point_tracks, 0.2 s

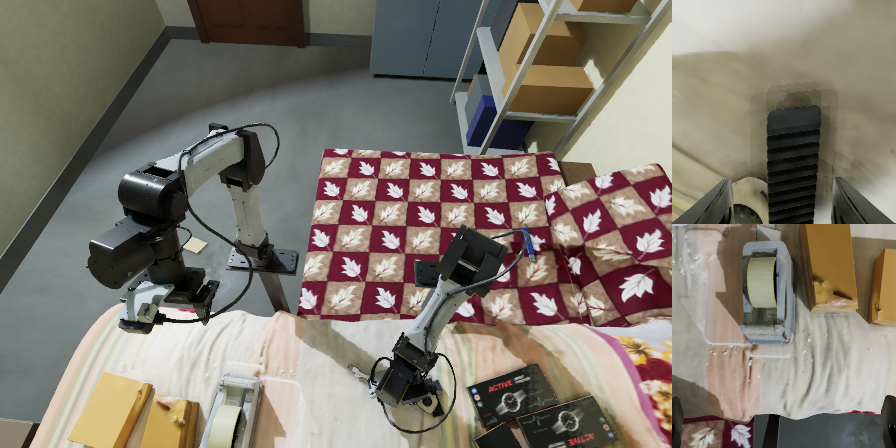R -288 168 619, -3 88 48, -100 -7 6, 98. L 192 440 883, 18 75 64, -19 -61 77, 48. Camera 1025, 0 -55 -84
0: (164.7, 261.7, 0.561)
1: (210.1, 318.3, 0.615)
2: (147.4, 313.0, 0.622)
10: (407.5, 370.6, 0.807)
11: (404.9, 379.8, 0.910)
12: (414.3, 405.7, 0.857)

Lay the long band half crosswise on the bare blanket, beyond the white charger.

0: (164.6, 261.7, 0.561)
1: (210.1, 318.3, 0.615)
2: (147.4, 313.0, 0.622)
10: (408.5, 372.1, 0.814)
11: (405.3, 379.3, 0.919)
12: (414.6, 405.5, 0.867)
